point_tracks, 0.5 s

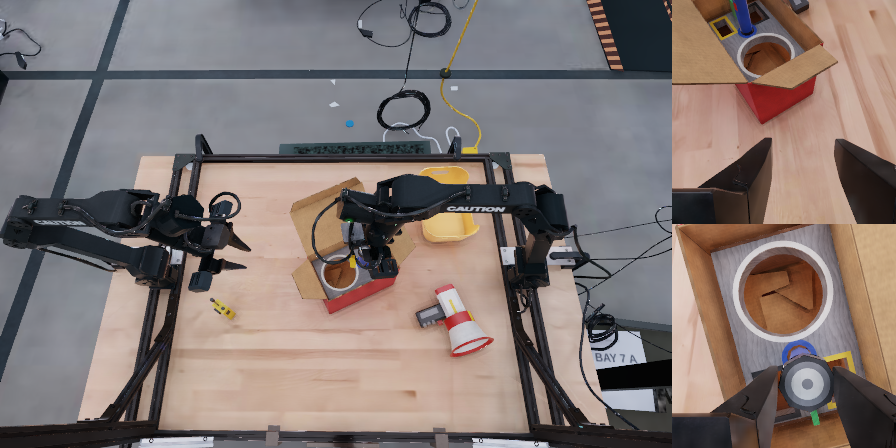R 65 57 903, -25 44 86, -17 -90 41, 30. L -191 69 829, 71 37 60, -15 91 -38, 33. Camera 1032, -2 -41 -91
0: (384.2, 226.0, 0.800)
1: (367.3, 260.2, 0.892)
2: (362.9, 239.4, 0.913)
10: (188.6, 237.1, 0.757)
11: (239.8, 269.9, 0.819)
12: (245.9, 245.3, 0.839)

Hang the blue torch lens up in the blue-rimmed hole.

0: (382.2, 233.1, 0.831)
1: (364.7, 259.3, 0.930)
2: (363.0, 251.2, 0.938)
10: (176.1, 245.5, 0.775)
11: (219.6, 282.8, 0.842)
12: (230.3, 259.7, 0.860)
